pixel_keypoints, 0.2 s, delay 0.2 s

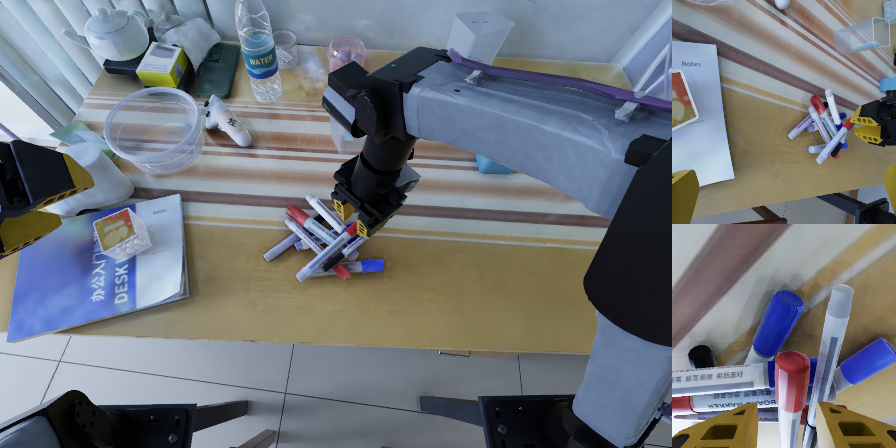R 31 -5 536, -20 58 79, 69 66 -30, 26. L -300 -25 373, 50 -15 85, 75 -41 -51, 93. Camera 545, 1 -43 -90

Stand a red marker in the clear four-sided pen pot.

R542427536511489530528514534 L099487500248429500213498500
